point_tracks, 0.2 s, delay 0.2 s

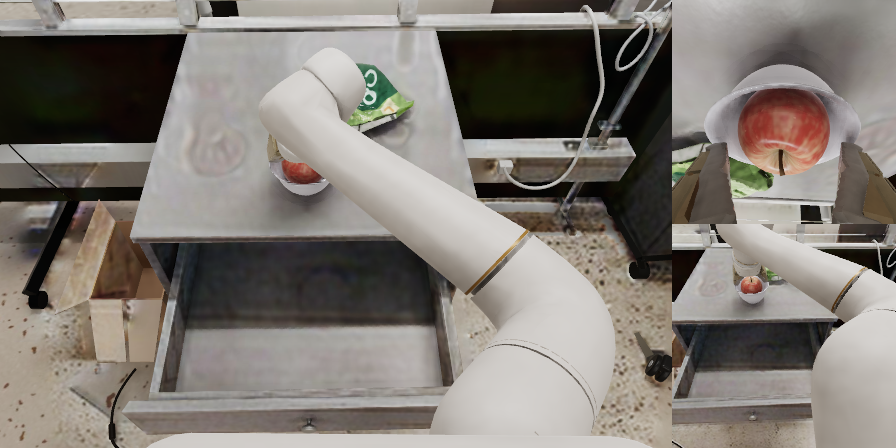R -55 -119 840, -9 13 99, -98 15 -11, 88. Camera 1149, 0 -60 -80
0: (305.6, 132.1, 0.721)
1: (334.9, 149.6, 0.846)
2: (272.0, 158.4, 0.834)

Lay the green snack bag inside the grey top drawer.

0: (305.7, 123.0, 0.707)
1: (336.7, 142.7, 0.831)
2: (271.2, 151.2, 0.820)
